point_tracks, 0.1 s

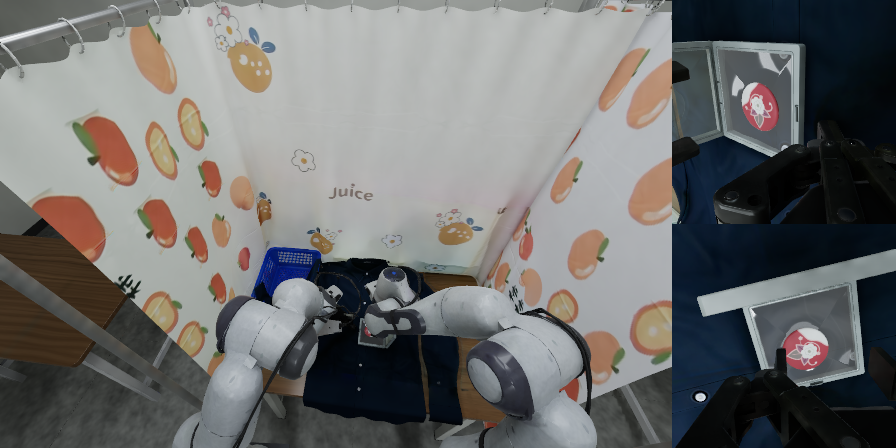R 159 405 1106, -6 73 68, -35 63 -70, 64. L 67 426 1172, 63 60 50, -77 36 53, 0. Camera 1152, -1 -70 -71
0: (381.5, 311.3, 1.024)
1: (379.0, 317.9, 1.136)
2: (373.6, 336.7, 1.077)
10: (334.0, 313.7, 1.112)
11: (350.2, 326.8, 1.178)
12: (354.1, 325.9, 1.167)

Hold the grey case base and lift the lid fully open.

0: (375.5, 313.0, 1.046)
1: (372.3, 317.6, 1.161)
2: (370.0, 337.4, 1.102)
10: (335.3, 314.4, 1.105)
11: (352.4, 327.8, 1.167)
12: (356.2, 326.9, 1.155)
